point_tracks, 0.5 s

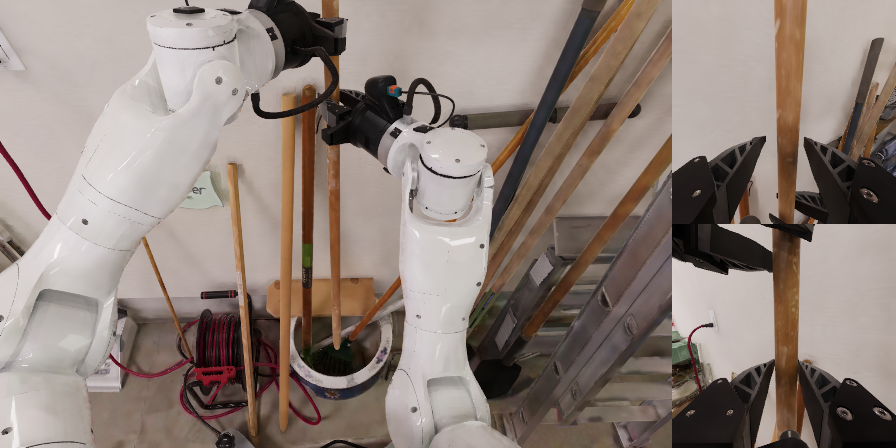R -8 -201 662, -61 -58 54, 79 -43 43, 26. L -10 -282 576, 51 -52 69, 86 35 -36, 51. Camera 1551, 0 -62 -78
0: (380.8, 134.0, 0.597)
1: (319.8, 104.5, 0.652)
2: (342.4, 95.9, 0.672)
10: (277.2, 42.5, 0.494)
11: (350.6, 28.6, 0.563)
12: (307.7, 19.8, 0.589)

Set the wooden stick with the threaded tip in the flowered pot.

0: (378.2, 151.9, 0.623)
1: (325.9, 119.6, 0.684)
2: (335.4, 115.7, 0.693)
10: (224.8, 63.8, 0.441)
11: (313.1, 45.7, 0.510)
12: (267.3, 35.0, 0.536)
